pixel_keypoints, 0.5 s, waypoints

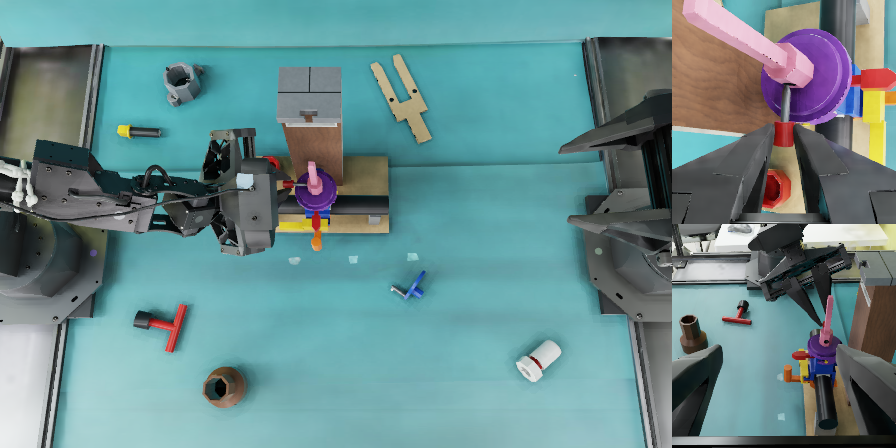R 219 -37 459, -98 5 19, 1 -96 28, 61. L -69 -52 675, 65 -15 75, 5 99 16, 10. Camera 784, -2 -26 -96

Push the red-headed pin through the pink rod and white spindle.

R874426500745500502734382499 L376459502452455500450432502
